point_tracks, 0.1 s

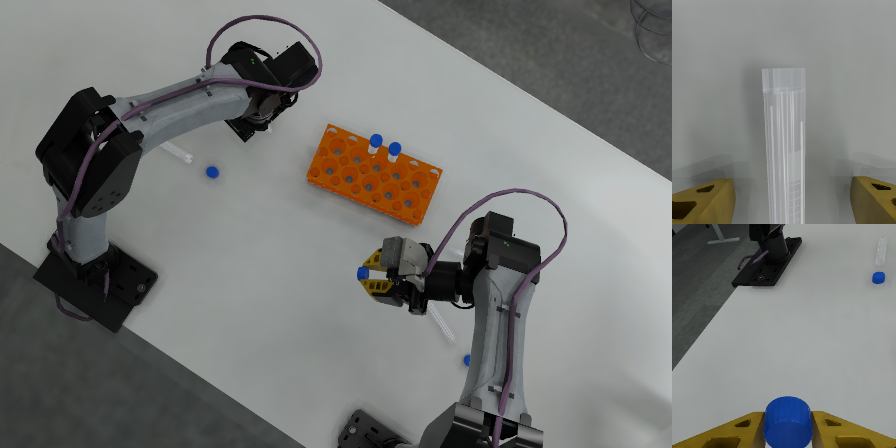R 50 76 801, -92 -5 38, 18 -93 33, 20. L -148 -204 978, -18 -8 98, 73 -68 7, 52. Camera 971, 0 -9 -100
0: (449.7, 281.5, 0.756)
1: (367.2, 287.4, 0.795)
2: (371.5, 261.9, 0.808)
10: (257.4, 103.7, 0.860)
11: (269.8, 99.6, 0.980)
12: (240.9, 125.9, 0.975)

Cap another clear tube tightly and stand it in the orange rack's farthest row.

0: (449.7, 281.6, 0.756)
1: (367.9, 283.7, 0.797)
2: (370.9, 265.5, 0.806)
10: (256.8, 104.4, 0.863)
11: (268.5, 100.6, 0.984)
12: (239.5, 126.2, 0.978)
